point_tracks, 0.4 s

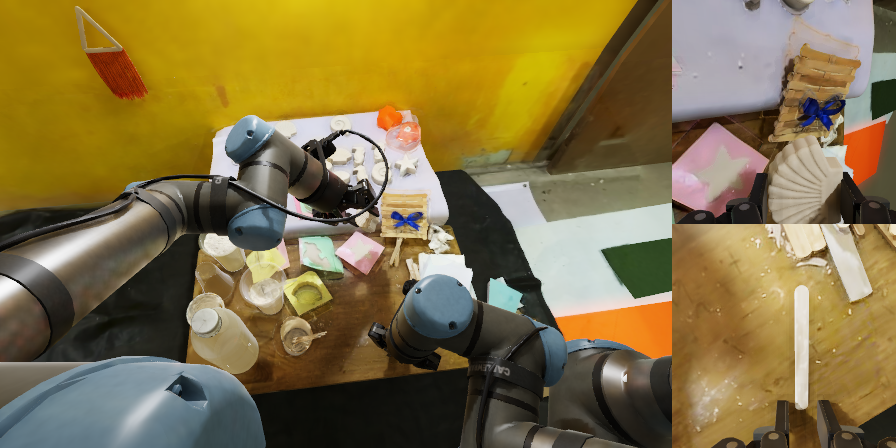R 123 260 672, 0 52 85, 89 40 -24, 22. L 61 -16 709, 64 34 69, 76 -40 -51, 48. Camera 732, 0 -52 -85
0: (408.0, 340.4, 0.570)
1: (387.5, 348.8, 0.677)
2: (406.9, 359.0, 0.667)
10: (327.8, 193.6, 0.626)
11: (378.2, 209.6, 0.691)
12: (352.4, 222.9, 0.726)

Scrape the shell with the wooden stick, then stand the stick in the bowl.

0: (407.4, 341.1, 0.574)
1: (387.0, 349.2, 0.681)
2: (406.5, 359.5, 0.671)
10: (327.7, 193.6, 0.626)
11: (370.3, 213.7, 0.701)
12: (359.6, 219.3, 0.716)
